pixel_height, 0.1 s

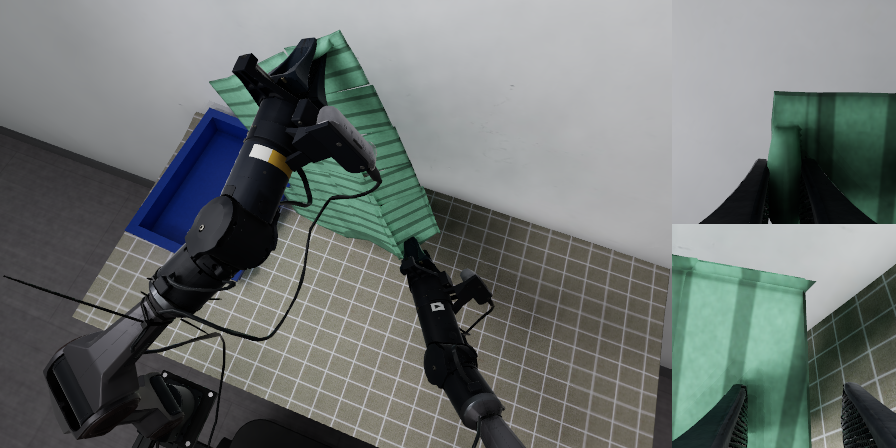R 150 756 270, -10 34 94, 55 80 -23, 38. L -28 374 366, 32 -11 94, 55 83 -9, 12. Camera 953, 0 92 39, 100 0 0

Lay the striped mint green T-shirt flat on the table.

R419250201501501500499 L312055579500500500488
